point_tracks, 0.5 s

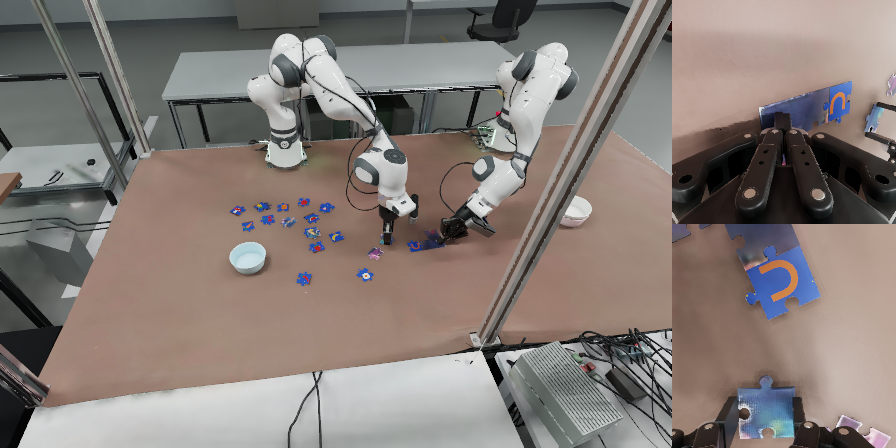R 187 50 1374, 3 74 68, -17 67 -72, 44. L 377 59 1363, -56 66 50, -82 -34 -47, 0. Camera 987, 0 -73 -68
0: (389.3, 212.8, 1.293)
1: (387.9, 231.7, 1.397)
2: (386.6, 244.0, 1.351)
10: (464.6, 218.2, 1.303)
11: (438.5, 239.5, 1.358)
12: (442.3, 241.3, 1.368)

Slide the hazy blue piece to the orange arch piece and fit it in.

0: (398.0, 219.6, 1.268)
1: (395.3, 241.9, 1.359)
2: (396.7, 246.7, 1.342)
10: (463.9, 219.4, 1.306)
11: (437.7, 240.5, 1.362)
12: (441.5, 242.2, 1.371)
